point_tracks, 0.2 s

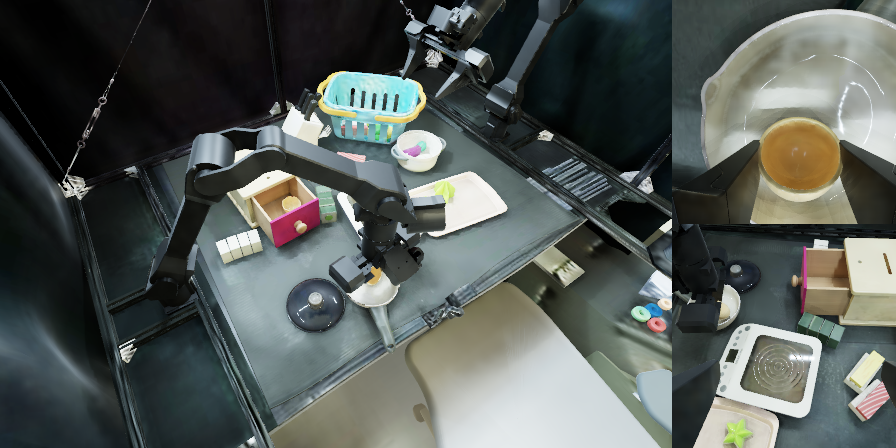R 167 -270 721, -59 77 22, -61 -61 51, 86. L 74 99 757, 0 63 78, -78 49 -40, 37. Camera 683, 0 -63 -78
0: (464.5, 28.2, 0.694)
1: (443.5, 95.7, 0.694)
2: (403.6, 72.5, 0.748)
10: (377.9, 237.6, 0.664)
11: (362.1, 280.8, 0.746)
12: (382.9, 265.6, 0.769)

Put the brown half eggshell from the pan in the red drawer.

0: (464.5, 28.1, 0.694)
1: (443.5, 95.7, 0.694)
2: (403.6, 72.4, 0.747)
10: (378.2, 228.1, 0.646)
11: (362.7, 272.9, 0.729)
12: (382.5, 258.6, 0.750)
